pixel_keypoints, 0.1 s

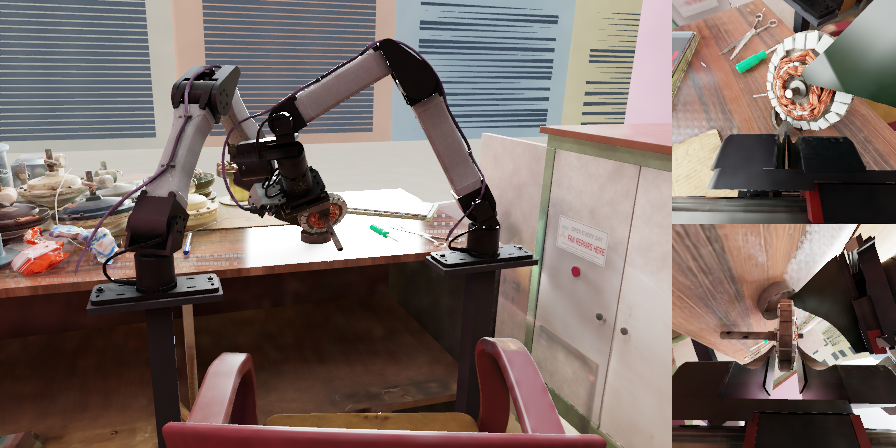R -33 -40 1179, 12 57 81, -37 -73 57, 30. L -65 -3 1244, 89 43 -16, -30 26 -92, 0. Camera 375, 1 -96 -27

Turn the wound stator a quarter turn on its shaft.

R475420499483481504480471490 L425466500466504501470502501
